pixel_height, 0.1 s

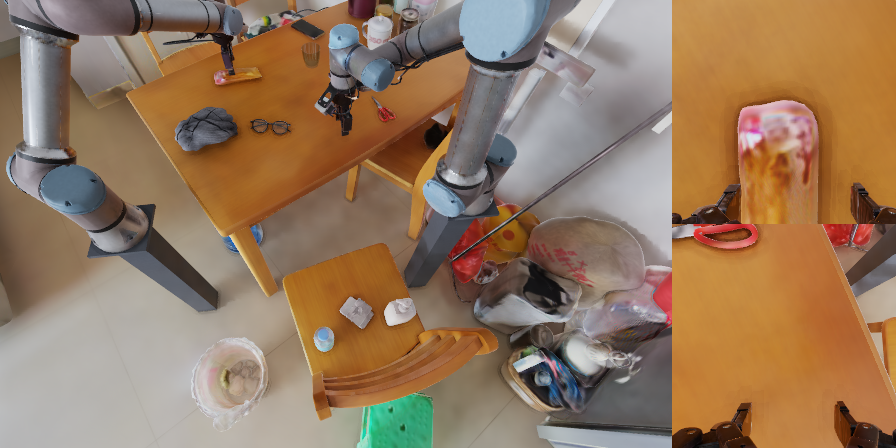R 23 800 828, 0 100 0, 24 0 -97, 70. L -402 819 1162, 0 100 0, -17 0 98, 87. Camera 855, 0 87 49, 100 0 0

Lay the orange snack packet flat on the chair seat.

R342126055500500500501 L234069034500498500501
